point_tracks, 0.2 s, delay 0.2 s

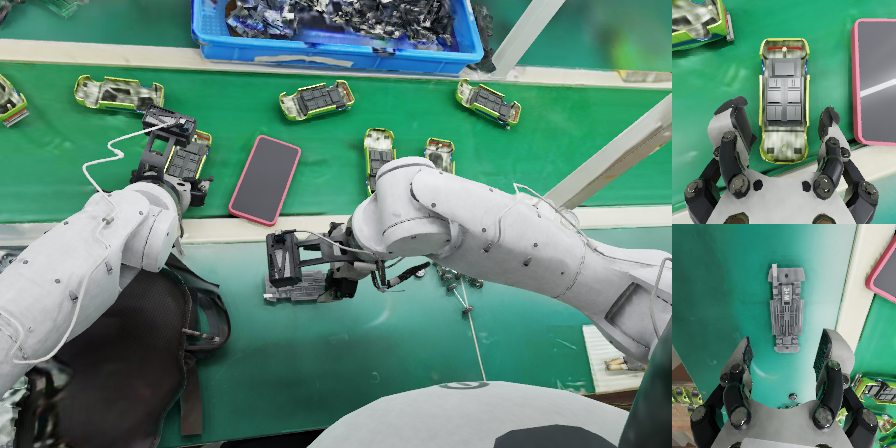R -24 76 843, -47 39 79, -13 -92 38, 75. L -250 -79 905, 0 -37 93, 95 29 11, 77. Camera 851, 23 -40 -89
0: (360.2, 245.7, 0.749)
1: (323.8, 305.3, 0.825)
2: (316.3, 245.3, 0.861)
10: (159.1, 199.2, 0.793)
11: (210.3, 183.8, 0.910)
12: (151.6, 166.1, 0.899)

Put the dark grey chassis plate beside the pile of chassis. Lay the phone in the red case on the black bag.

0: (360.7, 245.5, 0.749)
1: (324.2, 305.1, 0.826)
2: (316.9, 245.2, 0.862)
10: (154.7, 198.5, 0.762)
11: (208.6, 182.9, 0.879)
12: (146.7, 164.2, 0.868)
